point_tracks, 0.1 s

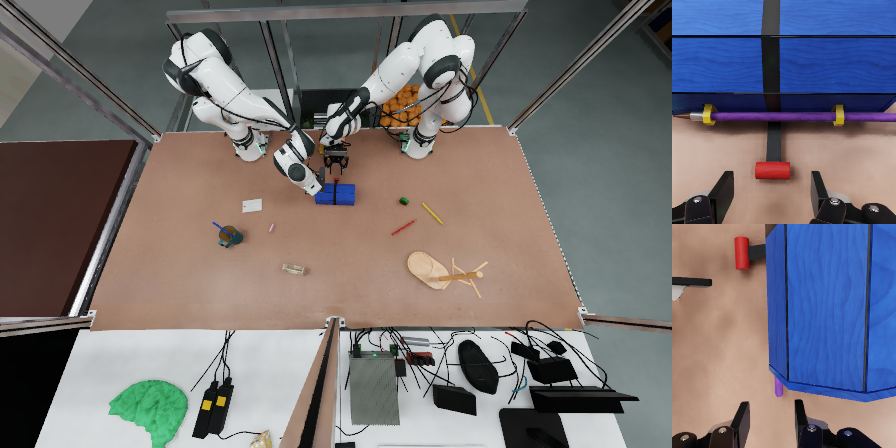R -142 -231 1105, 4 -10 99, -4 99 10, 37. L 0 -299 1155, -1 78 63, -100 -4 4, 60. Camera 1039, -2 -33 -94
0: (306.6, 180.2, 0.986)
1: (310.7, 177.5, 1.102)
2: (310.5, 187.9, 1.108)
10: (336.2, 152.3, 1.079)
11: (329.2, 172.7, 1.156)
12: (342.9, 173.1, 1.153)

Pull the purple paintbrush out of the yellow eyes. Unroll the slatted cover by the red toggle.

0: (308.6, 181.7, 1.020)
1: (312.4, 179.1, 1.137)
2: (312.2, 189.3, 1.142)
10: (336.3, 156.0, 1.094)
11: (329.1, 175.7, 1.172)
12: (342.6, 176.3, 1.169)
